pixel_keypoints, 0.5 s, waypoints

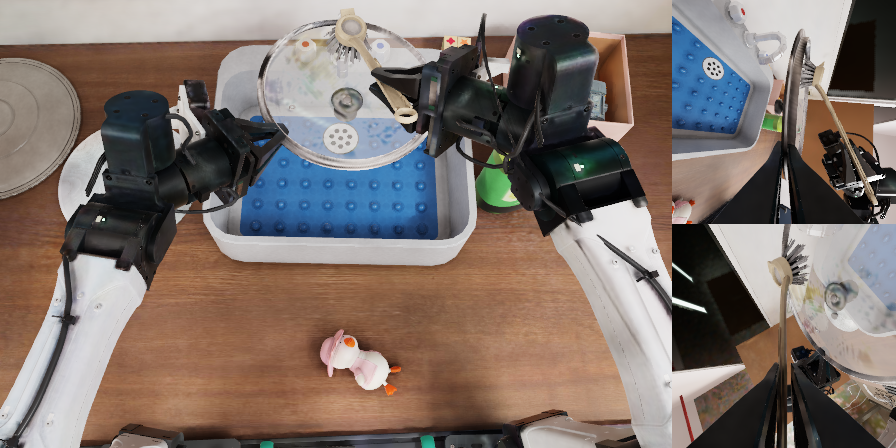R 49 -154 601, -81 -38 45, -5 80 60, 14. L -70 -108 669, 70 -44 56, 30 -53 -79, 6. Camera 894, 1 -36 -93

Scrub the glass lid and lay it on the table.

R600452434494382445492409430 L358425500445359502442376496
